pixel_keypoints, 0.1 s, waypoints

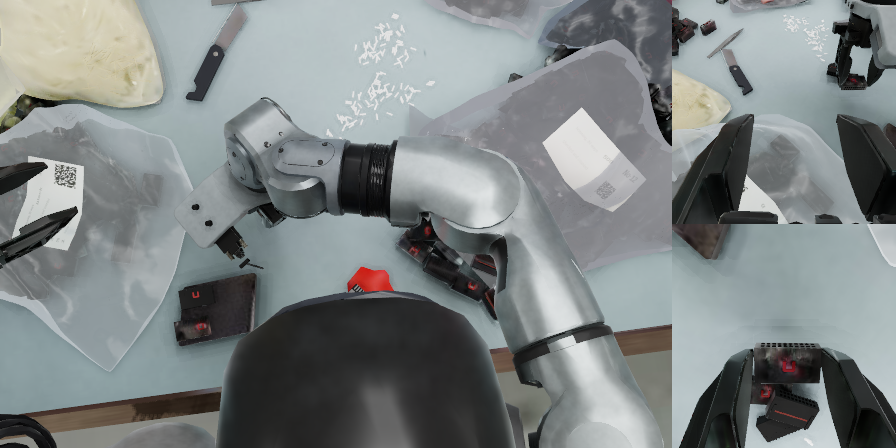R -84 -21 659, -14 30 94, -62 -77 15, 37. L -266 -29 550, 74 -47 48, 60 79 -16, 48. Camera 698, 0 -16 -99

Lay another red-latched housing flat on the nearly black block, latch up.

R411455488433538488398507484 L109549499237500499197409500
